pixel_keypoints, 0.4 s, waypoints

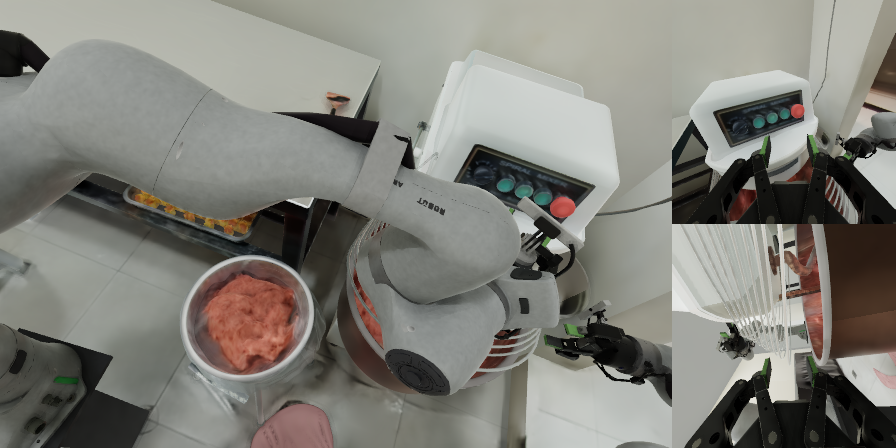R 500 249 818, -95 -29 -10, -26 61 75, 60. L 302 7 579, 65 -42 63, 70 65 -29, 60. Camera 1423, 16 -54 -83

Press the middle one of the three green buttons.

done
